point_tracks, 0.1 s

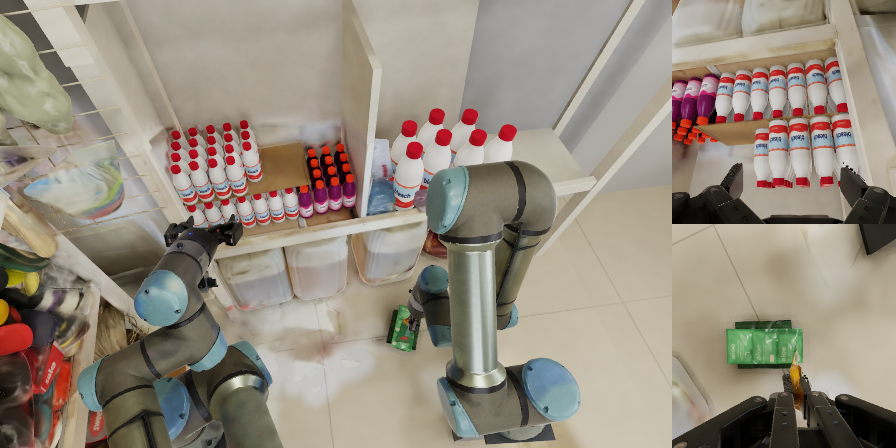R 243 306 1259, -2 54 84, -28 80 -53, 9. L -275 -11 882, -3 -43 90, -100 1 -2, 87. Camera 1477, 0 -55 -84
0: (419.5, 305.9, 1.158)
1: (412.7, 315.5, 1.266)
2: (411.2, 324.0, 1.251)
10: (197.5, 244.6, 0.774)
11: (188.9, 219.4, 0.881)
12: (237.1, 218.7, 0.884)

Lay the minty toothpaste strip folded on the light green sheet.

0: (419.5, 306.0, 1.158)
1: (412.5, 316.8, 1.264)
2: (411.5, 322.7, 1.253)
